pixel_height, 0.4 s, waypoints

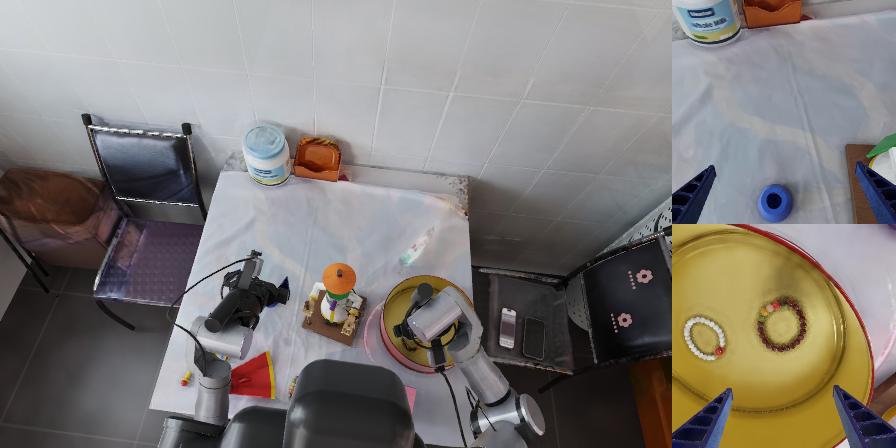R 248 1141 314, 6 99 9, -96 8 -26, 75. L -158 1042 434, 24 57 79, 96 0 -29, 103. Camera 1264, 2 87 49, 100 -2 0

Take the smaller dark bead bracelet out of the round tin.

R417330084481553509499
